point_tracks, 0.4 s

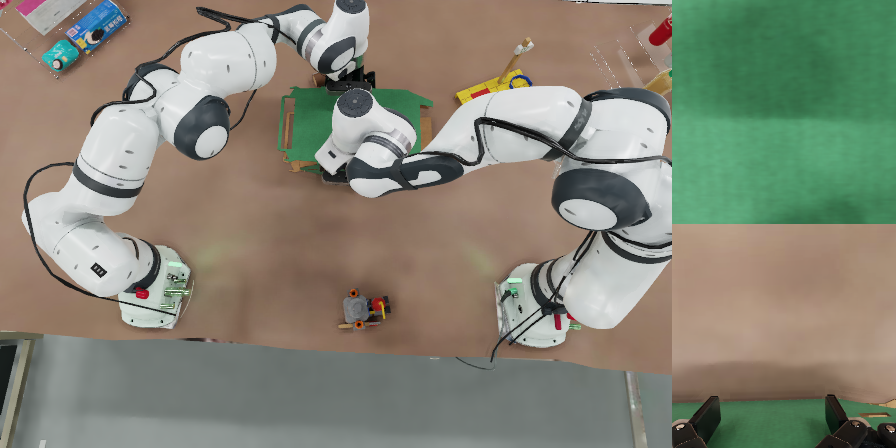R 30 -139 1105, -3 27 96, -100 -5 -1, 90. L 44 -395 1224, 2 30 95, -100 -3 3, 91. Camera 1114, 1 -26 -96
0: (349.0, 155.8, 0.990)
1: (366.2, 175.4, 1.106)
2: (326.9, 173.6, 1.105)
10: (350.5, 71.1, 1.109)
11: (332.3, 96.6, 1.225)
12: (368.0, 97.1, 1.222)

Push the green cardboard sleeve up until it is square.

0: (348.7, 146.8, 0.996)
1: (366.7, 166.4, 1.112)
2: (327.5, 165.4, 1.112)
10: (349.4, 79.4, 1.108)
11: (330.0, 106.3, 1.220)
12: (365.9, 107.2, 1.219)
